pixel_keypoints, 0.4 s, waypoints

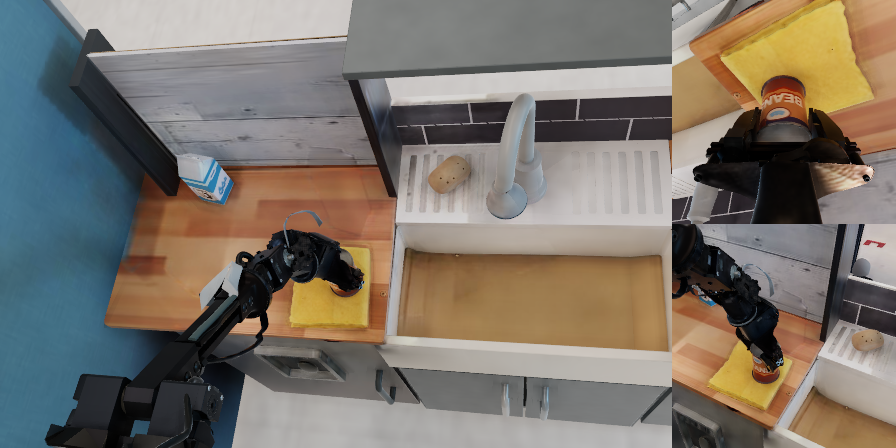R 0 57 823, 41 9 91, -82 -39 41, 44. Camera 797, -24 -42 -87

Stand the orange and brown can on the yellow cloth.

R448544472511567479480542472
